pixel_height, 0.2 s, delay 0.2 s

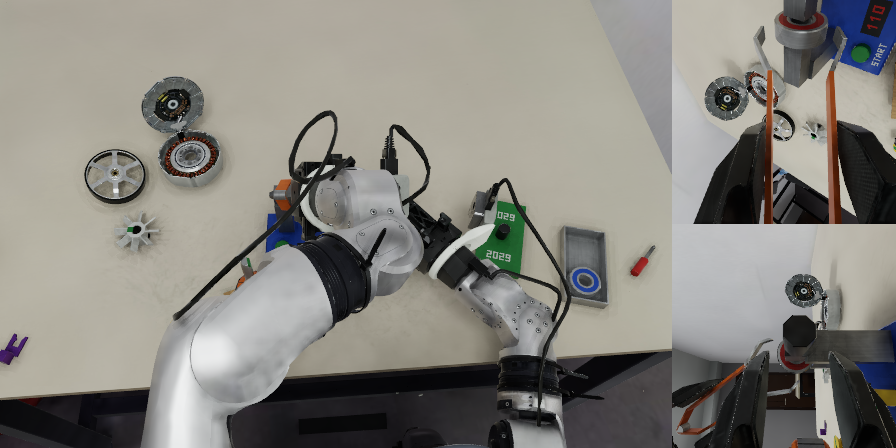R 70 584 360, -68 0 74, 0 100 0, 37. L -39 505 328, -35 78 53, 2 57 -82, 37. Camera 687, 0 87 50, 100 0 0

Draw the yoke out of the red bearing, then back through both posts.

R377194104500500499501 L299196165499503495497
